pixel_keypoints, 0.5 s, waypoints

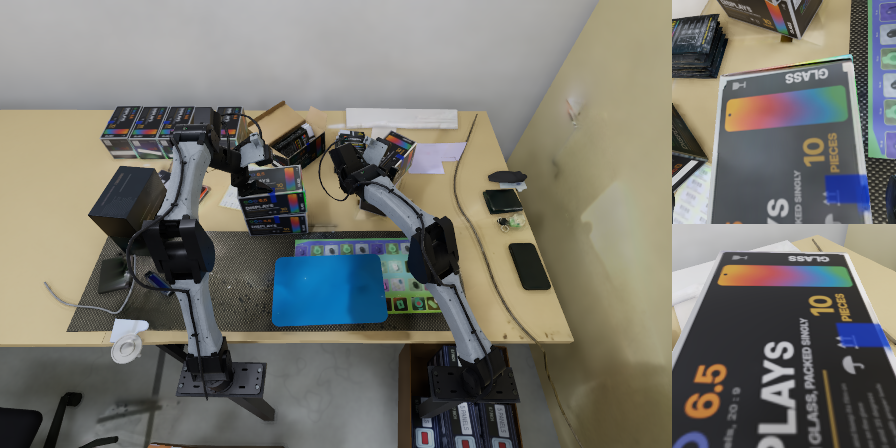R 137 -181 1037, 55 -41 73, 81 47 -35, 95. L -187 -137 924, 66 16 73, 16 93 -34, 98. Camera 925, 0 -57 -82

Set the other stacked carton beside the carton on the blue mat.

R528419473536390466557407484 L396413530435462521432409529
